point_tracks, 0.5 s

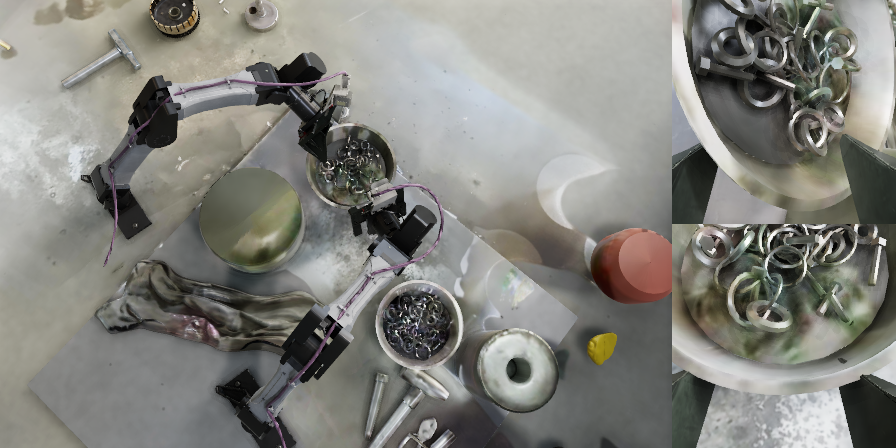R 76 -52 1207, -42 -71 57, 90 -42 13, 87. L -22 -189 1221, 67 63 38, -11 60 -79, 87. Camera 1242, 1 -23 -97
0: (390.2, 238.0, 1.138)
1: (347.4, 211.9, 1.200)
2: (386.0, 193.8, 1.214)
10: (293.0, 113.6, 1.176)
11: (324.2, 158.7, 1.179)
12: (329.6, 138.3, 1.264)

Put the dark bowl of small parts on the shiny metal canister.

0: (391.3, 244.9, 0.978)
1: (339.8, 215.5, 1.035)
2: (382.6, 188.8, 1.038)
10: (287.4, 121.7, 1.019)
11: (319.8, 175.1, 1.010)
12: (333.5, 151.5, 1.093)
